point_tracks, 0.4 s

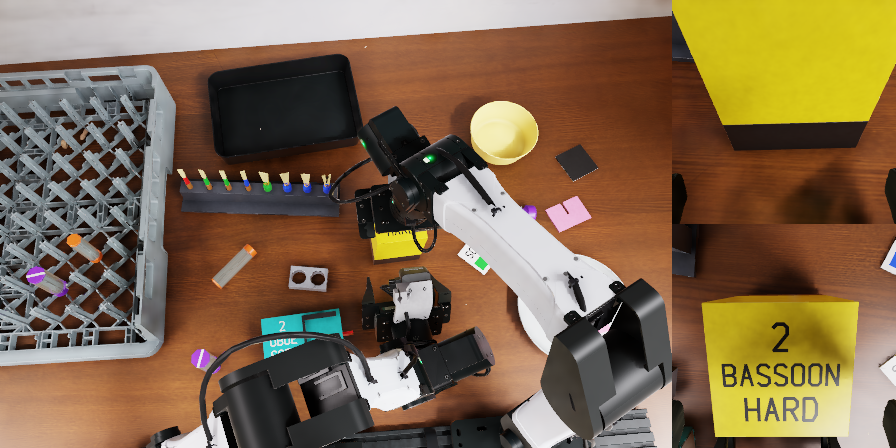R 99 -11 833, -1 16 99, 99 -13 3, 94. L 102 95 912, -12 -69 71, 99 -12 4, 94. Camera 915, -1 -36 -93
0: (414.1, 200.2, 0.714)
1: (364.6, 221.6, 0.831)
2: (439.8, 211.8, 0.834)
10: (414.4, 344.1, 0.827)
11: (432.8, 277.5, 0.915)
12: (364.2, 286.3, 0.910)

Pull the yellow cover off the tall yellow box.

0: (412.7, 200.9, 0.722)
1: (363.8, 222.0, 0.839)
2: (438.2, 212.3, 0.842)
10: (418.2, 337.4, 0.828)
11: (436.7, 270.6, 0.913)
12: (368.1, 279.9, 0.911)
